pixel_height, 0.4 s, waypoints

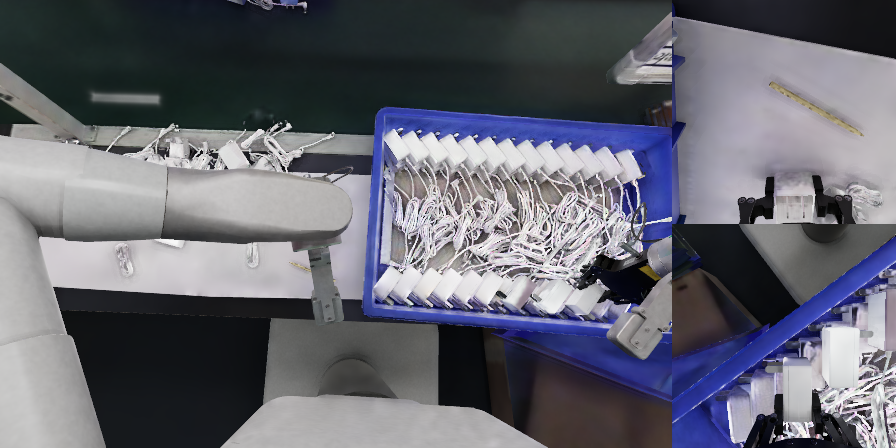R 411 699 58, -16 97 -18, -77 0 64, 25. L -41 748 173, -3 99 16, -98 0 -18, 35. Camera 767, -1 97 23, 100 1 0

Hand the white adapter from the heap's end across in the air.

R596289068500500500475 L317226020501501500465
